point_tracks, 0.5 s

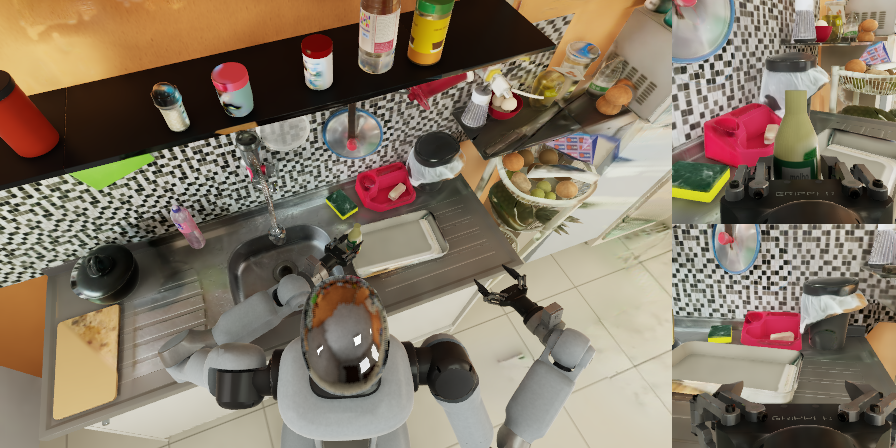R 460 145 1165, -41 -57 71, 90 -39 21, 102. L 66 47 1282, 64 -52 57, 76 54 -36, 46. Camera 1243, -2 -54 -84
0: (517.6, 300.0, 1.080)
1: (471.4, 280.3, 1.152)
2: (504.2, 263.6, 1.178)
10: (332.7, 258.6, 1.214)
11: (363.7, 243.7, 1.270)
12: (348.2, 232.6, 1.294)

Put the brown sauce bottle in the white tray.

10: (337.4, 255.2, 1.232)
11: (364.6, 238.4, 1.295)
12: (353.2, 230.9, 1.311)
